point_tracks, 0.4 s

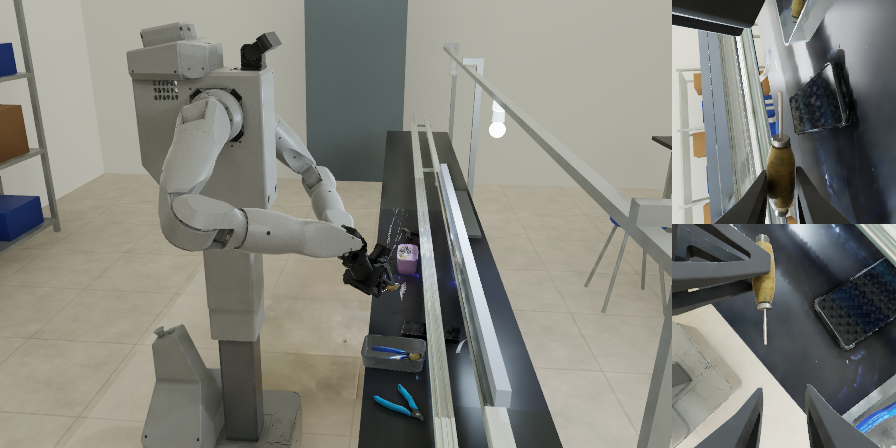R 106 194 1671, 37 69 62, 69 25 -68, 29. L 160 183 1756, 63 54 -56, -22 81 54, 18. Base. Head 0 57. Camera 880, 0 -94 -34
0: (359.0, 265.1, 1.596)
1: (367.4, 290.0, 1.687)
2: (379.9, 295.6, 1.654)
10: (363.3, 262.2, 1.822)
11: (388.0, 290.5, 1.766)
12: (391.5, 280.8, 1.745)
base: (0.000, 0.000, 0.000)
head: (0.000, 1.001)

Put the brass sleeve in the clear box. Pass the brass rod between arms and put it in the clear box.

0: (359.2, 264.5, 1.611)
1: (366.5, 289.0, 1.704)
2: (379.2, 294.7, 1.671)
10: (363.3, 263.6, 1.815)
11: (388.9, 289.5, 1.753)
12: (390.7, 284.4, 1.742)
